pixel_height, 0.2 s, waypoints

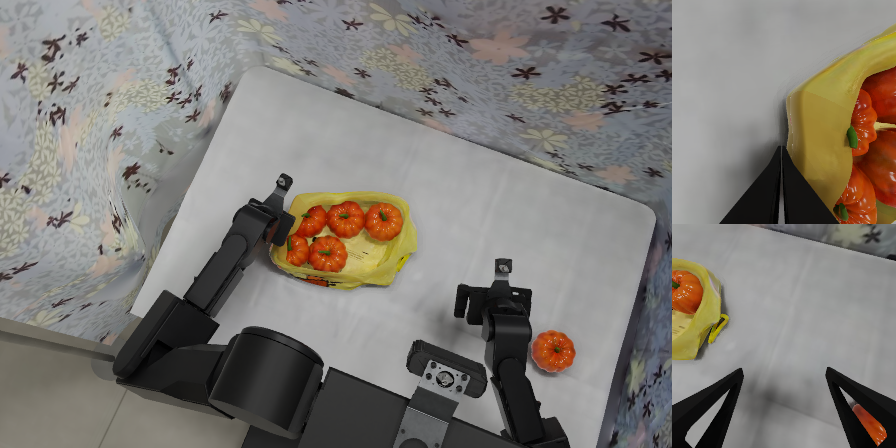R 308 1185 219, 3 82 58, 100 1 -6, 94. L -120 1248 385, 17 93 34, 89 0 -46, 1. Camera 1297, 1 96 29, 100 -1 0

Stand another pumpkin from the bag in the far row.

R456266111501473499499 L278219051500500500499
